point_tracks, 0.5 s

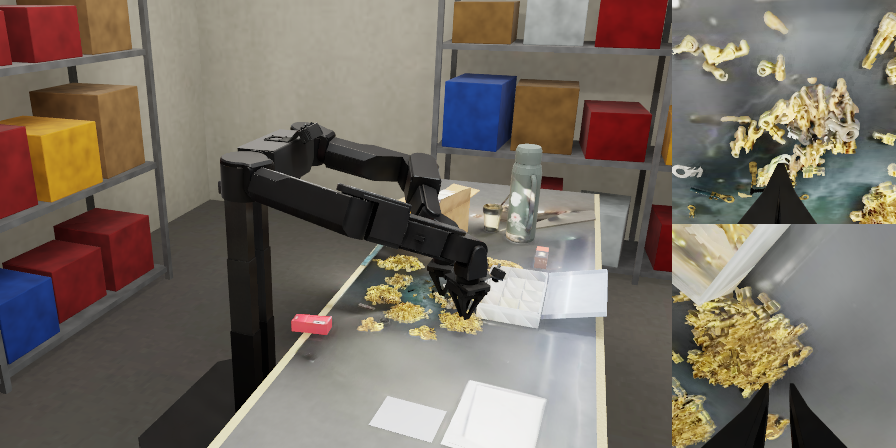R 314 218 1576, -1 94 35, 42 32 -85, 16. L 288 183 1750, 0 94 34, -42 31 -86, 0. Base. Camera 792, 0 -94 -34
0: (468.6, 268.5, 1.535)
1: (460.5, 310.3, 1.591)
2: (469.1, 316.6, 1.561)
10: (444.6, 250.5, 1.709)
11: (441.1, 293.1, 1.741)
12: (443.1, 290.2, 1.758)
base: (0.000, 0.000, 0.000)

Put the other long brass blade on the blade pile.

0: (468.8, 267.9, 1.532)
1: (460.6, 309.9, 1.588)
2: (469.2, 316.2, 1.558)
10: (443.1, 252.4, 1.697)
11: (439.4, 295.1, 1.729)
12: (441.5, 292.1, 1.746)
base: (0.000, 0.000, 0.001)
